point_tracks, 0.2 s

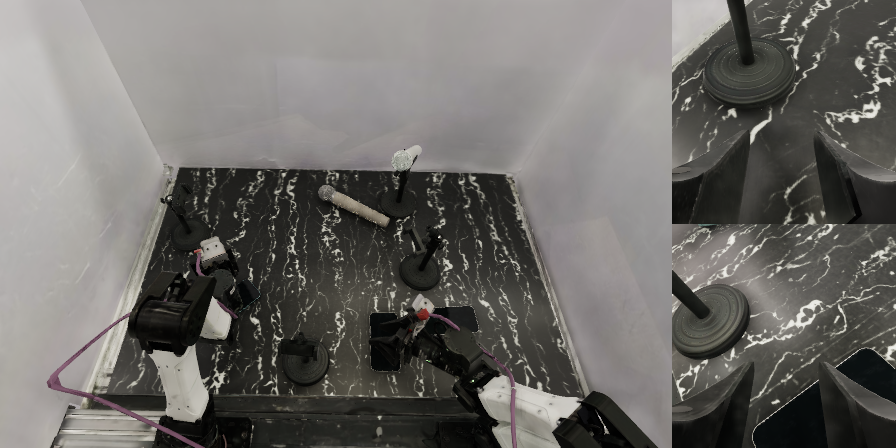R 100 251 860, -83 -33 45, 56 -49 67, 46. L -329 82 996, -45 -70 55, 89 -35 28, 45. Camera 943, 2 -57 -82
0: (428.8, 359.3, 0.806)
1: (372.4, 343.9, 0.838)
2: (386.2, 324.0, 0.882)
10: (225.0, 291.3, 0.930)
11: (224.1, 250.5, 1.006)
12: (199.9, 259.6, 0.987)

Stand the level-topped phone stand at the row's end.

0: (418.5, 358.2, 0.812)
1: (361.3, 350.2, 0.830)
2: (371.9, 326.1, 0.872)
10: (225.0, 291.3, 0.930)
11: (224.2, 250.4, 1.006)
12: (199.7, 259.6, 0.987)
